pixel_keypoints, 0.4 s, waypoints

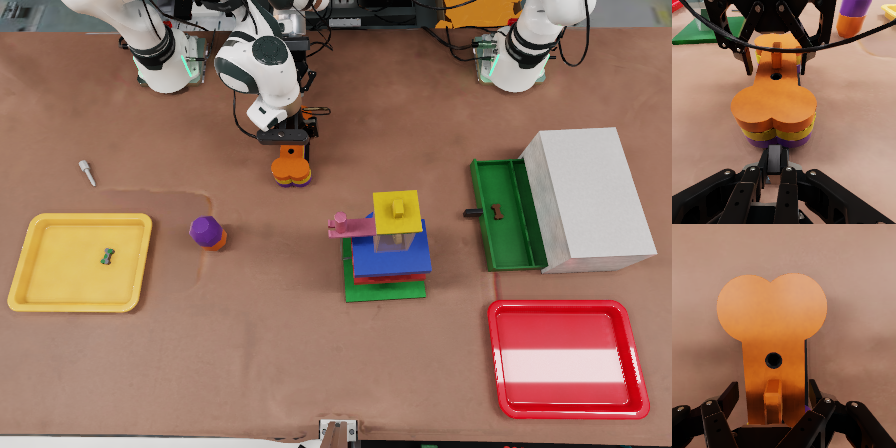R -117 -229 1144, 3 34 94, -100 -1 3, 82. L -121 -358 1209, 1 93 36, -100 0 4, 17. Camera 1039, -2 -35 -93

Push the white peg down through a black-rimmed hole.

R434309398463355408421355408 L457253500456319500463319500
